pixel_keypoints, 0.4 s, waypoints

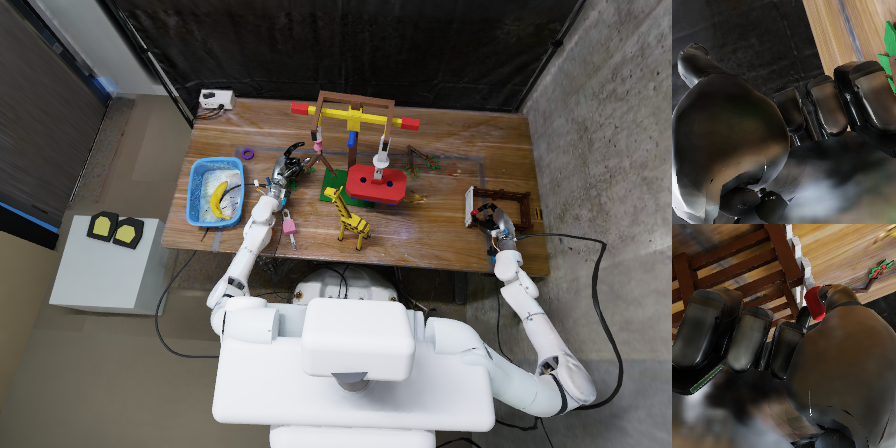R 509 -38 1254, -46 -24 86, -75 61 -24, 17, tips -25 -148 236, -25 -173 238, -7 -144 142, 13 -145 137, 32 -150 128. L -107 -259 1288, 91 -40 -4, -25 -65 72, 95, tips -45 118 232, -49 229 232, -12 152 144, 5 158 133, 24 163 123. Camera 1254, 0 -36 -93

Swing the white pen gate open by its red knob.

R659492502633478500629483503
